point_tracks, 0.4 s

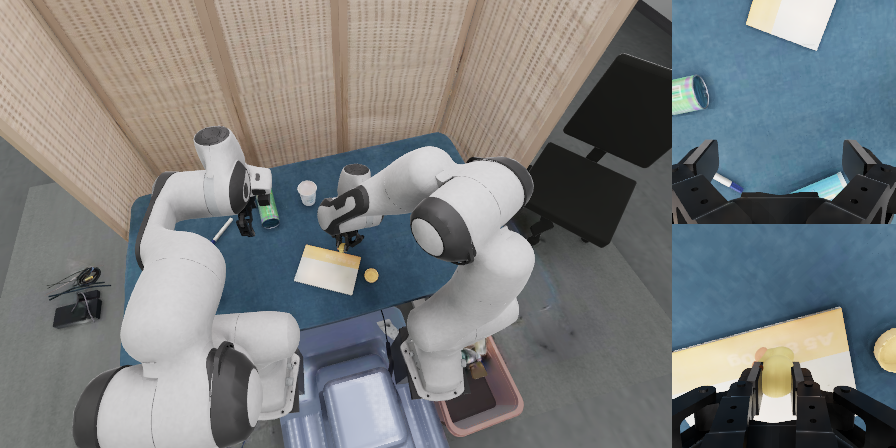R 24 72 1166, -10 68 73, 86 43 -28, 19. L -237 -11 955, 3 50 86, 8 86 -50, 85. Camera 1126, -2 -51 -86
0: (347.2, 221.1, 1.078)
1: (338.0, 242.5, 1.171)
2: (347.8, 247.5, 1.160)
10: (240.2, 195.5, 0.851)
11: (250.9, 236.5, 0.929)
12: (252.5, 204.6, 0.981)

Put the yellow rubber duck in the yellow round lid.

0: (362.7, 231.0, 1.056)
1: (354.5, 253.4, 1.146)
2: (359.8, 256.0, 1.141)
